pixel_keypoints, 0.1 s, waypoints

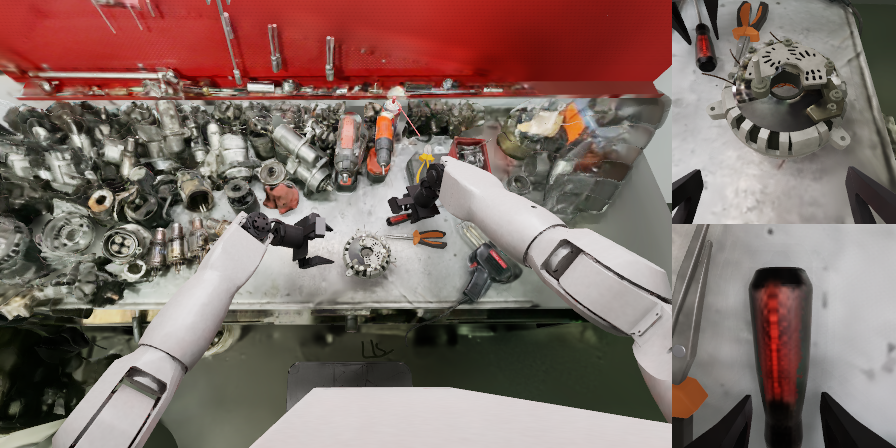R 228 -27 1013, -20 46 87, -30 -87 39, 42. L -18 57 876, 81 23 53, 1 92 -40, 88. Base. Head 0 66. Camera 934, 0 -40 -92

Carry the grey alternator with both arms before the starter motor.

R589449480577498479567468484 L453518500493563499493502503
